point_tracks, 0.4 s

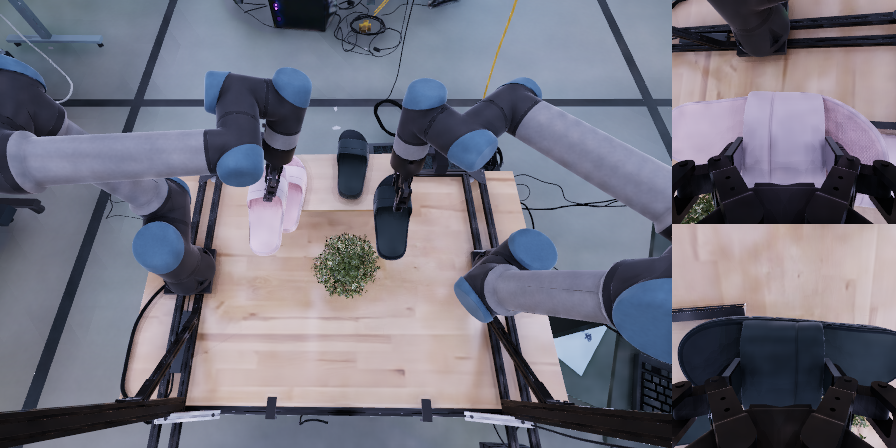R 155 -70 870, -4 60 80, -5 80 -60, 65. L -169 -93 864, -31 59 74, -7 -79 61, 66. Camera 1038, -1 -42 -91
0: (407.1, 160.8, 0.774)
1: (396.3, 184.0, 0.896)
2: (398.1, 209.2, 0.845)
10: (277.4, 150.8, 0.775)
11: (269.6, 174.6, 0.890)
12: (267.9, 199.7, 0.838)

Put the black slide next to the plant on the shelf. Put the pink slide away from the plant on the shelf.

0: (402.0, 119.2, 0.811)
1: (390.7, 152.4, 0.919)
2: (393.3, 164.1, 0.891)
10: (318.7, 93.9, 0.831)
11: (306.5, 130.0, 0.931)
12: (307.9, 140.5, 0.901)
